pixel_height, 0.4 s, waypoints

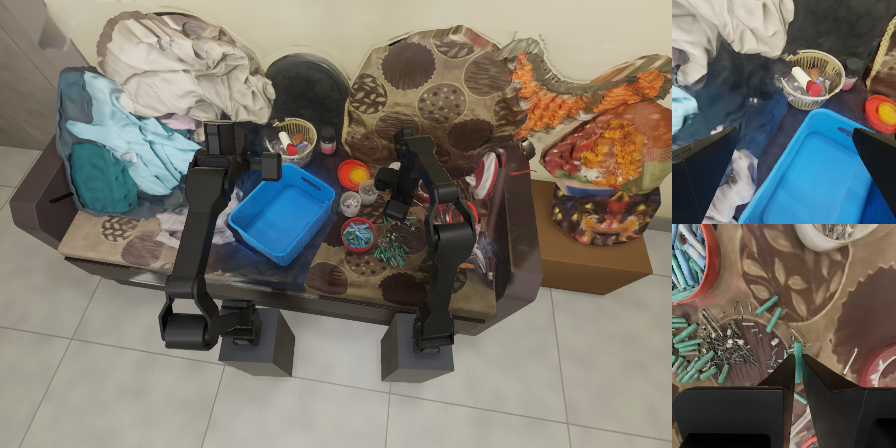R 182 886 533, 0 100 0, 42 0 91, 3. L -217 685 538, 4 66 75, 100 2 -7, 86. Camera 966, -1 88 47, 100 1 0

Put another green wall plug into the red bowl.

R373218078500491501497 L248159282
